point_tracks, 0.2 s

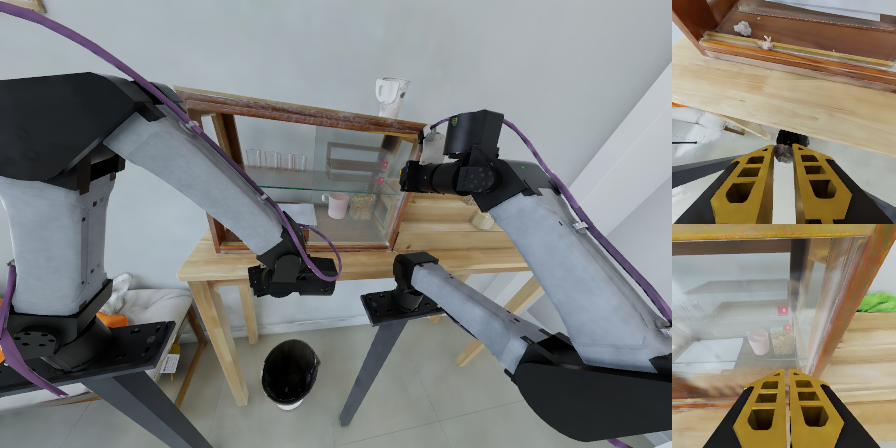R 184 -124 492, -18 -26 95, 98 3 20, 0. L -167 132 487, -40 19 90, 90 -12 42, 14. Camera 409, 13 -85 -52
0: (438.4, 178.2, 0.378)
1: (403.0, 176.3, 0.490)
2: (409.9, 177.0, 0.494)
10: (276.8, 277.9, 0.379)
11: (278.3, 273.4, 0.494)
12: (264.7, 276.6, 0.480)

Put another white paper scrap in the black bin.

10: (276.8, 277.9, 0.379)
11: (278.0, 273.5, 0.494)
12: (265.0, 276.5, 0.480)
